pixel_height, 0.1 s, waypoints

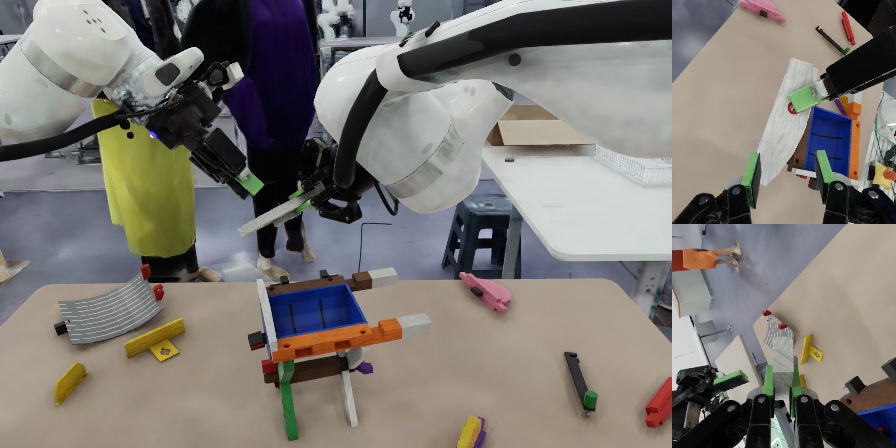R -57 293 689, -63 60 49, 45 80 -41, 15. L -133 273 685, 67 74 -4, 43 -43 -80, 51. Camera 567, -1 44 90, 100 2 0

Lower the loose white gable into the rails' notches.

R314201272493508505485 L253188297491483497493
